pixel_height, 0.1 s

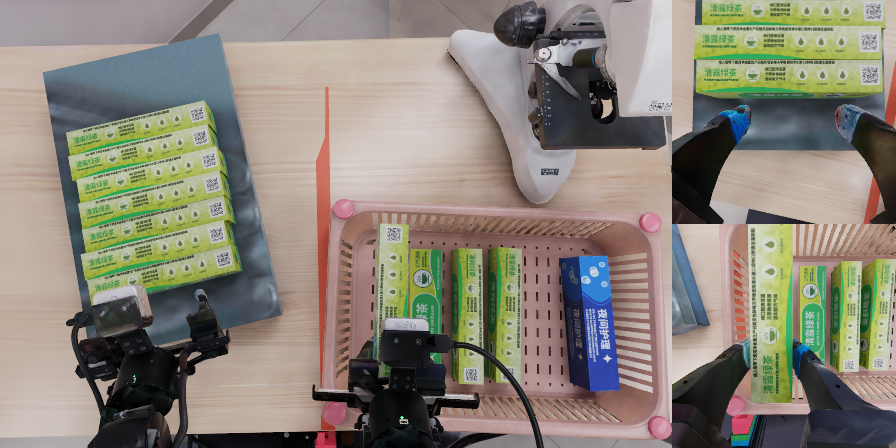R 65 568 -66, 3 86 52, 100 -1 -4, 27. L -207 587 -22, -15 77 62, 97 0 24, 79. Camera 714, 0 99 13, 100 0 0

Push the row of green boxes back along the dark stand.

R390344146500500500473 L166304129500500500499
